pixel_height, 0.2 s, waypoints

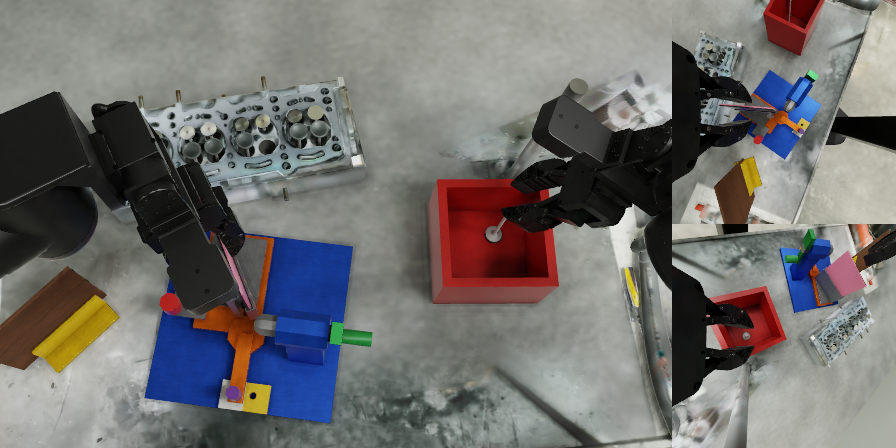R 234 845 316, -43 88 19, 39 -1 92, 33. L -145 792 232, 10 99 -6, -88 6 -46, 33. Camera 993, 0 95 32, 100 0 0

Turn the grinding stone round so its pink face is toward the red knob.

R519200148500500500501 L220242191507510512501
